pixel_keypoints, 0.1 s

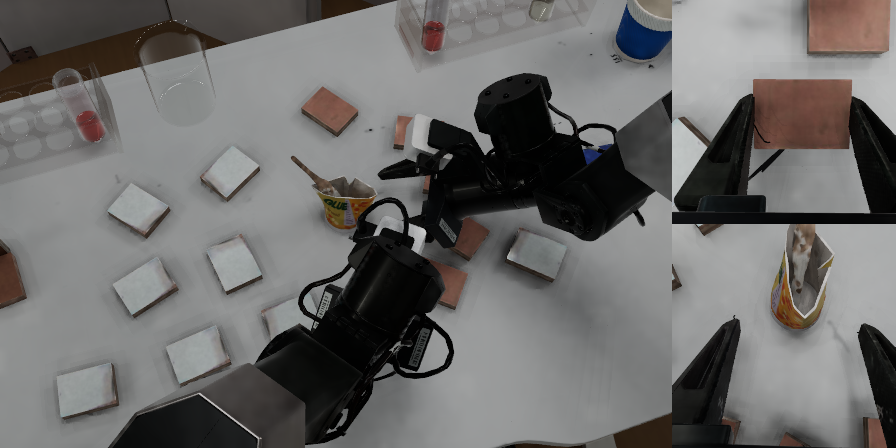R 55 -24 789, -84 14 53, 17 -85 50, 71. L 51 87 735, 26 -10 96, 92 33 -21, 56. Camera 741, 0 -44 -90

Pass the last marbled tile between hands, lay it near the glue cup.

R651440500544529506552414500 L535667503569639513538621499
